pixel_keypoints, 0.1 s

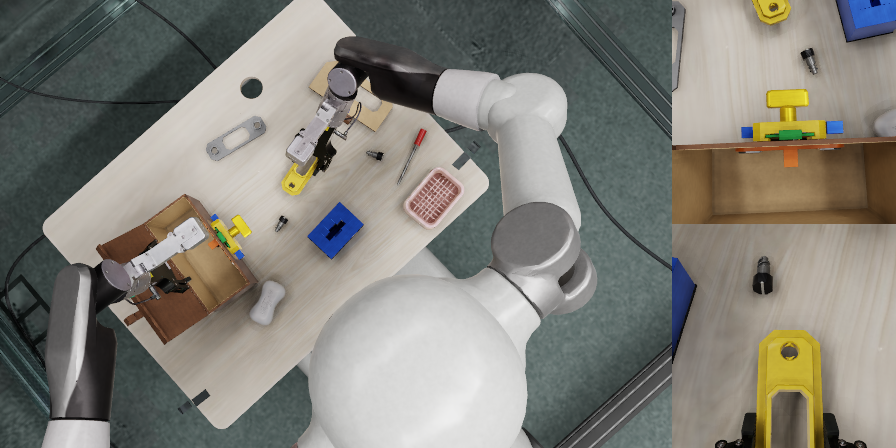R -61 -132 1393, -35 58 74, -83 -55 3, 46. L -308 77 1234, 21 -9 97, 58 81 -5, 69. Camera 1421, 0 -6 -100

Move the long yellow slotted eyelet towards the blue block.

R488358502474420502467413501 L306577500352592500324530500
